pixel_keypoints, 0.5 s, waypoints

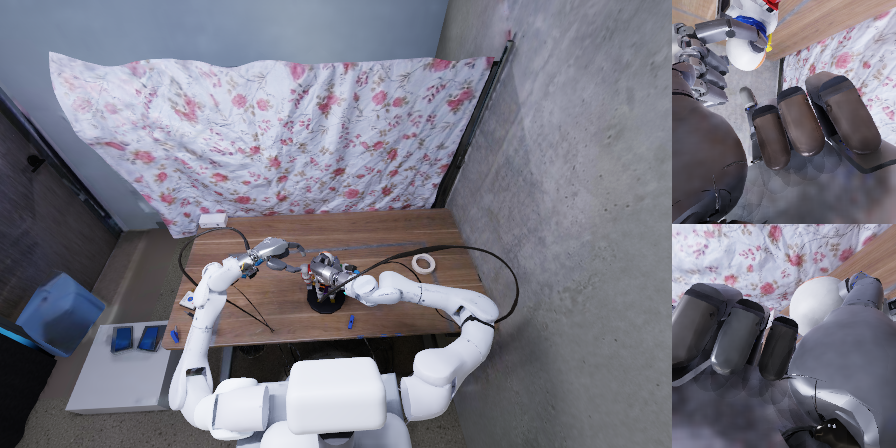R -41 131 1149, 0 -60 80, 100 -1 0, 67, tips -53 -118 238, -56 -200 244, -20 -140 138, -1 -142 133, 16 -149 128. L -131 139 1061, 58 54 61, 21 -83 52, 46, tips -89 135 214, -89 194 219, -43 152 124, -25 150 119, -8 162 111. Camera 1284, 1 -65 -76

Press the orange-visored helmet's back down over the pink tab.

R490575482484549494496549495t500500500 L441533500467543503462571497t500501500i500499500m500500500
